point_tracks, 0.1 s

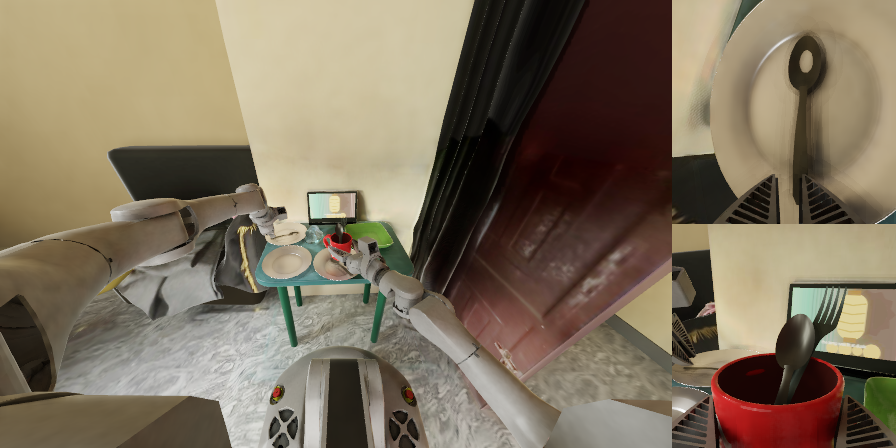R 20 82 751, -48 -30 83, 87 -25 42, 90. L -317 51 945, -11 41 91, 41 85 -34, 16. Base. Camera 575, 0 -86 -52
0: (358.4, 257.8, 0.652)
1: (328.7, 248.6, 0.728)
2: (352.6, 240.5, 0.774)
10: (267.6, 224.4, 0.836)
11: (273.9, 237.2, 0.939)
12: (271.8, 231.1, 0.951)
base: (0.000, 0.000, 0.000)

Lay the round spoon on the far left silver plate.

0: (358.2, 257.8, 0.652)
1: (333.2, 247.1, 0.737)
2: (348.3, 241.9, 0.766)
10: (267.6, 224.4, 0.836)
11: (274.0, 237.3, 0.939)
12: (271.8, 231.0, 0.951)
